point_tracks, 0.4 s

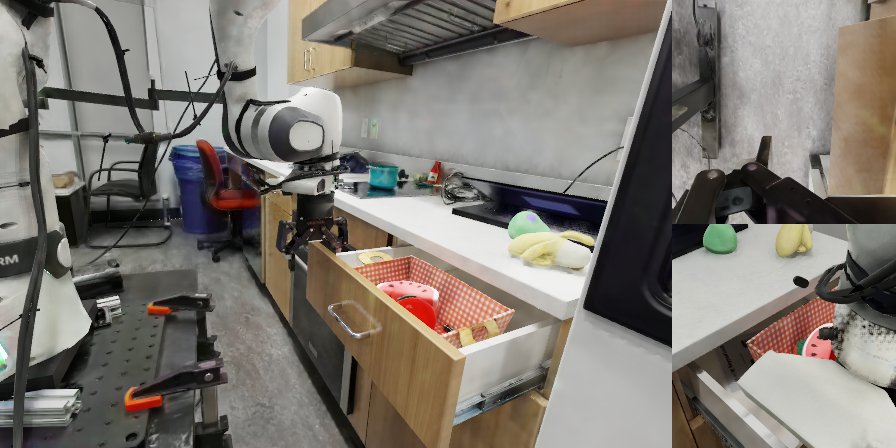R -50 91 691, -7 96 28, 89 -7 45, 88. Camera 213, 6 -96 -28
0: (315.0, 212.2, 0.657)
1: (287.5, 270.9, 0.666)
2: (335.1, 264.2, 0.715)

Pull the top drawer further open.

0: (304.3, 190.4, 0.630)
1: (276.1, 252.1, 0.638)
2: (326.6, 246.6, 0.687)
